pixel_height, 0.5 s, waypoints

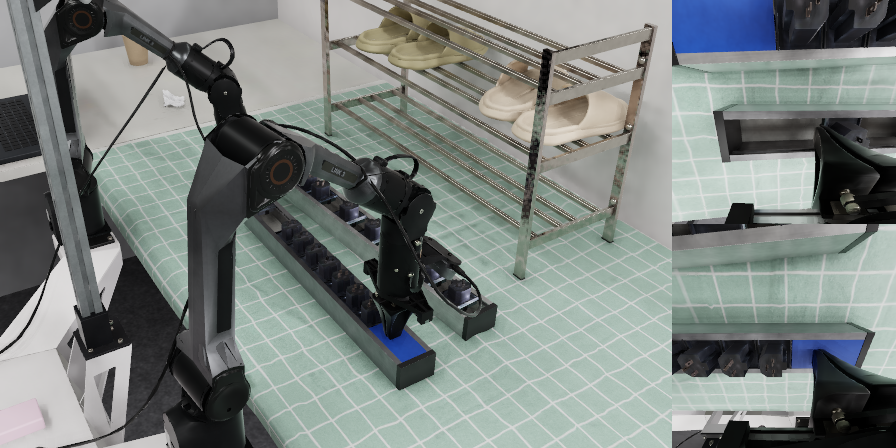R 87 722 836, -2 100 -2, 52 -1 -85, 0. L -154 729 1228, 16 99 2, 51 -7 -86, 0. Camera 777, 0 54 84, 100 0 0

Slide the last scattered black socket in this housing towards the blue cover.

R383346033494499508500 L276216045500498499500
